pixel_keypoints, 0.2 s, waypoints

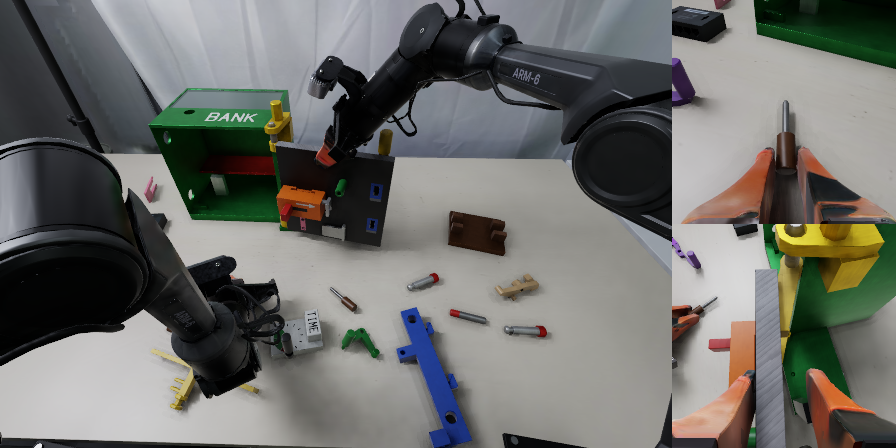R -16 -120 509, -59 42 69, 30 -68 67, 36. L -202 111 556, -35 -22 91, 91 -28 29, 13. Camera 481, 0 -72 -70

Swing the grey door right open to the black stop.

R540319519485407510497379516 L393639500396587497385593503
